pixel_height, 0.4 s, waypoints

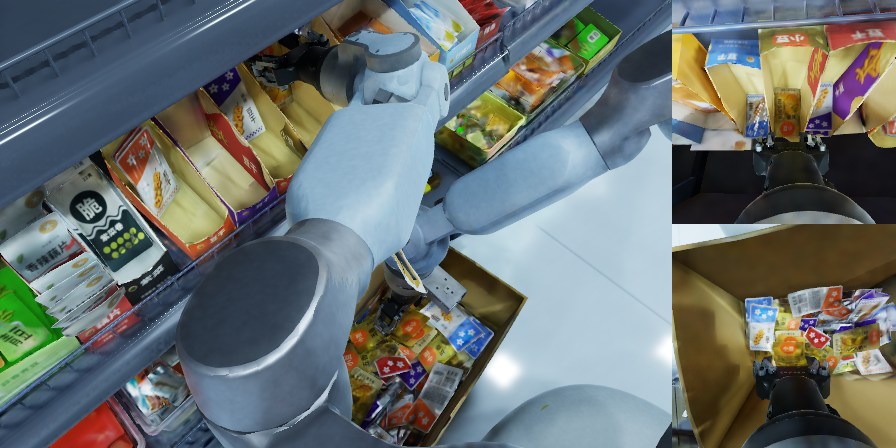R 119 926 375, 4 100 1, -71 4 -70, 80. L -106 531 635, -61 38 70, -76 0 -66, 57. Camera 1179, 0 85 53, 100 0 0

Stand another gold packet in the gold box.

R401320253500500500493 L263049648500500500512
